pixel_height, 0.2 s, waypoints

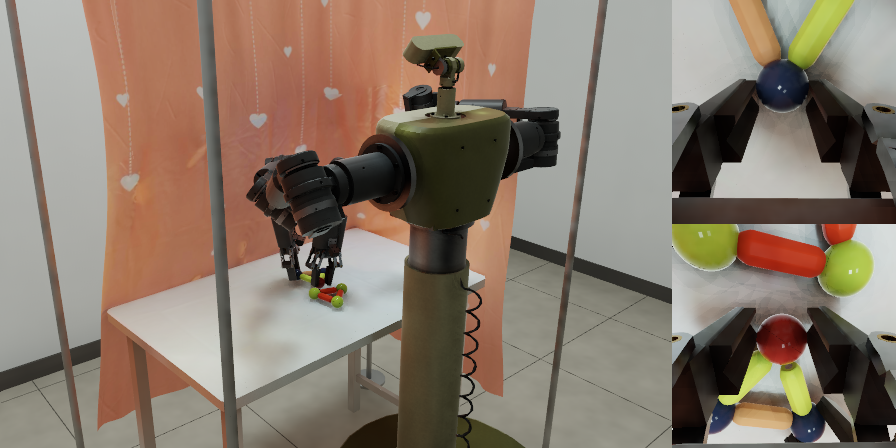R -42 829 1786, -15 98 -9, -82 -17 -54, 33. L -126 831 1854, 17 98 9, -15 12 -98, 33. Camera 863, 0 34 94, 100 0 0

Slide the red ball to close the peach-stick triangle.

R319280033500500500490 L294273030500500499490
